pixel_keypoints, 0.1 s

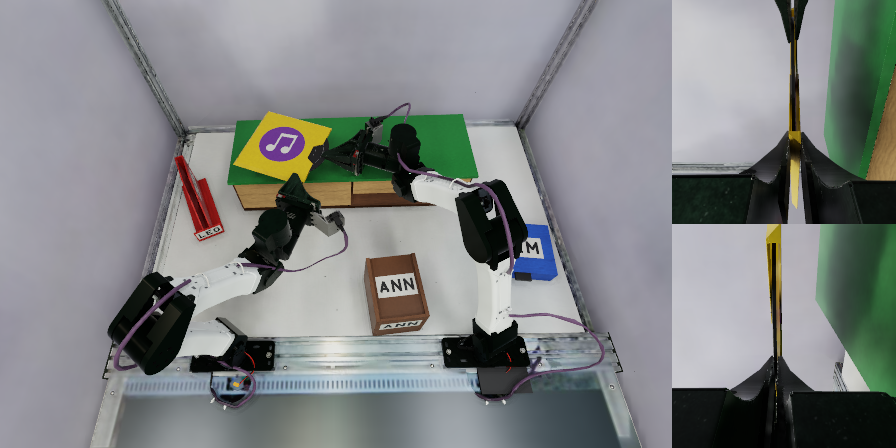R -19 -175 929, -93 -31 21, 3 50 86, 3. L -93 -105 892, 34 -82 47, 2 50 87, 8. Camera 956, -2 -50 -87

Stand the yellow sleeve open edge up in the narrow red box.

R531413504486390508487396501 L440495500463438496462431503
